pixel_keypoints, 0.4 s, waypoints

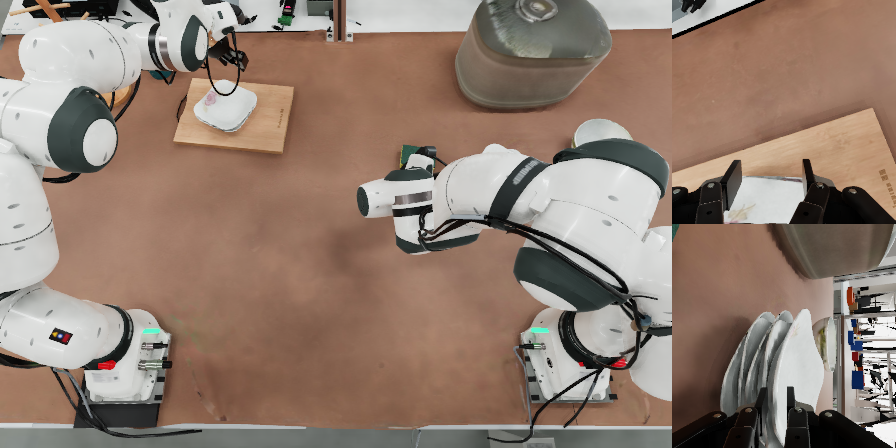R 362 -116 1054, 87 -19 46, 36 -40 -84, 20. L -293 -459 1149, 16 5 99, 91 38 -17, 56. Camera 1032, -1 -36 -93

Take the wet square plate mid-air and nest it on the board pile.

R603444501634437493639431508 L381231502412269502387255502
